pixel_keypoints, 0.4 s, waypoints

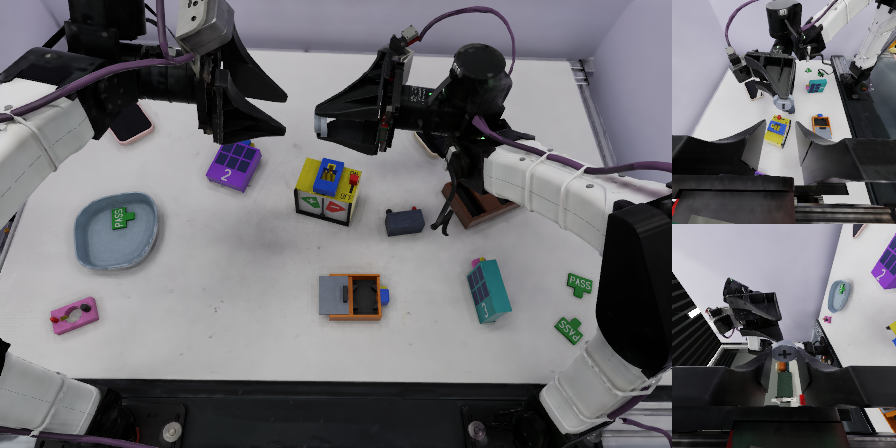R -13 -135 549, -99 -14 5, -2 46 89, 39. L -74 -143 528, 97 5 22, 5 90 -42, 49. Camera 698, 3 -44 -90

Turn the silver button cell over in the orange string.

R584359493490332525490347462 L341310493443360492444298489
